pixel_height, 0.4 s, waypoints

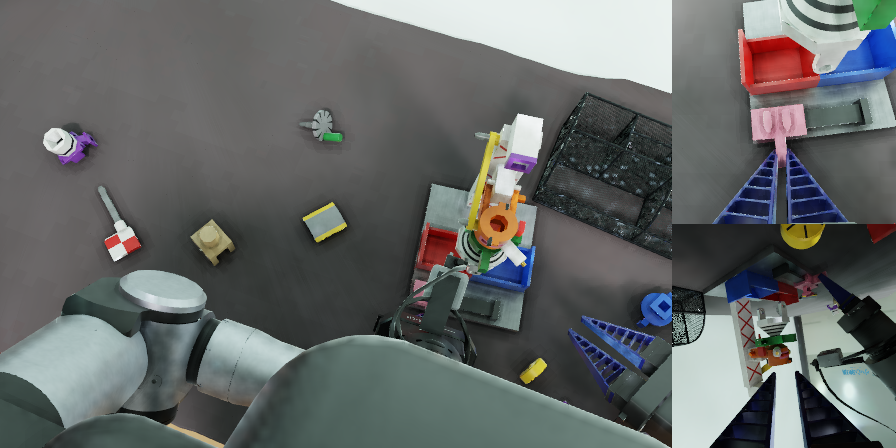R 276 743 130, -64 35 68, -75 -10 -66, 22. L 121 870 167, 18 81 56, 94 2 -33, 10. Camera 892, 0 95 33, 100 0 0

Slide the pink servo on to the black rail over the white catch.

R558287091487465456554 L429323022499501499490
